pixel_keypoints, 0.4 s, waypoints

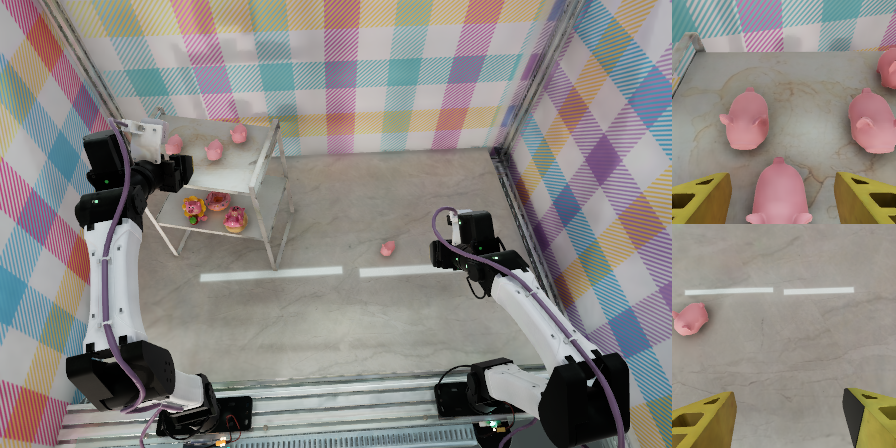R 274 62 957, -4 -8 100, 100 -6 4, 57. L -336 -133 819, 11 -47 88, 99 12 -6, 51. Camera 977, 0 -56 -83

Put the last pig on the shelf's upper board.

R633551500597540500631537500 L330470428380431432342422434
